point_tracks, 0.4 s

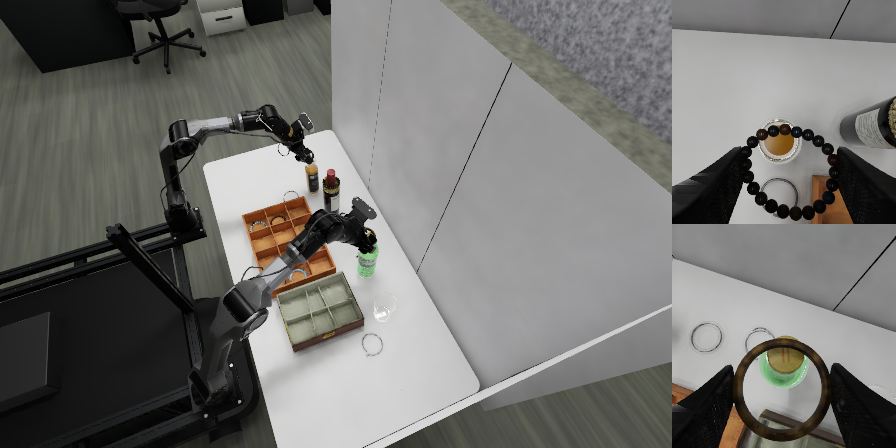R 81 31 1011, 47 10 88, 67 61 -42, 62. L -107 -247 1261, 41 35 84, 43 74 -52, 61. Camera 1133, 0 -55 -83
0: (345.8, 231.6, 0.905)
1: (354.5, 226.2, 1.028)
2: (374.8, 244.0, 0.994)
10: (287.9, 135.3, 1.160)
11: (310.3, 161.5, 1.240)
12: (301.4, 146.9, 1.282)

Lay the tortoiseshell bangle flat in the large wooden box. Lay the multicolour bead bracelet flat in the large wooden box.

0: (320.1, 231.6, 0.900)
1: (328.3, 228.3, 1.024)
2: (348.8, 243.3, 0.994)
10: (282.4, 147.7, 1.128)
11: (304.4, 172.0, 1.217)
12: (292.2, 159.5, 1.252)
